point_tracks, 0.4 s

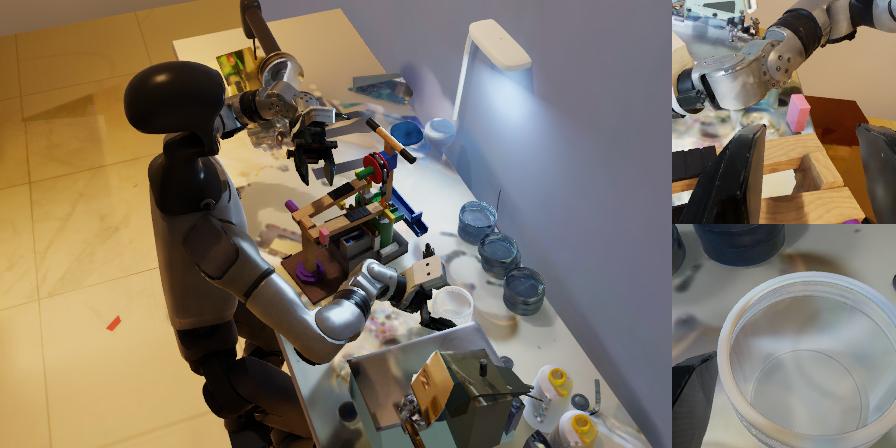R 205 149 1176, 87 33 38, 1 74 -67, 80. L -30 -77 1154, 18 82 -55, -95 -1 -32, 37. Camera 1028, 0 -67 -75
0: (394.9, 287.8, 1.131)
1: (447.5, 284.7, 1.209)
2: (454.5, 331.2, 1.143)
10: (308.5, 129.6, 1.220)
11: (303.1, 179.6, 1.145)
12: (334.4, 180.7, 1.163)

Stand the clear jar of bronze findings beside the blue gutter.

0: (397.4, 288.4, 1.132)
1: (450.3, 288.7, 1.205)
2: (456.3, 327.7, 1.150)
10: (308.5, 129.6, 1.220)
11: (303.0, 179.6, 1.145)
12: (334.4, 180.8, 1.163)
